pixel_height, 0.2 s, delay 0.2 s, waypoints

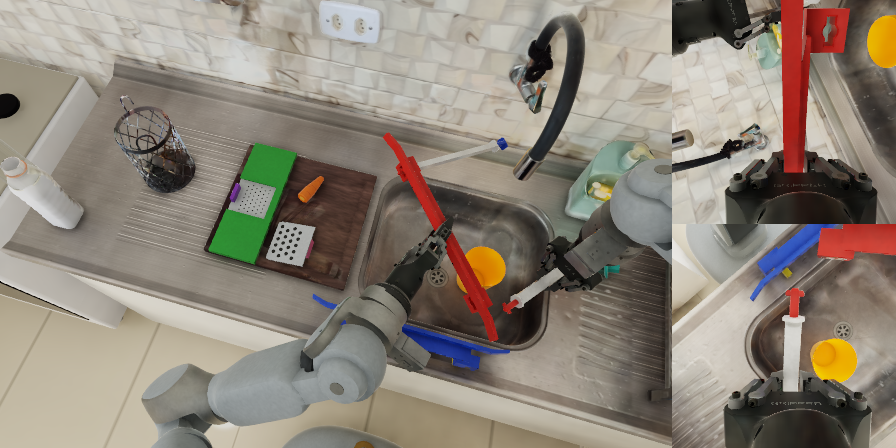R 369 765 229, -6 100 -3, -56 -1 83, 19. L 185 679 305, 59 22 78, -36 93 0, 22. Camera 1025, 0 91 41, 100 0 0

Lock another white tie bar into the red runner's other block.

R534280262499504502481 L446225346500501500478
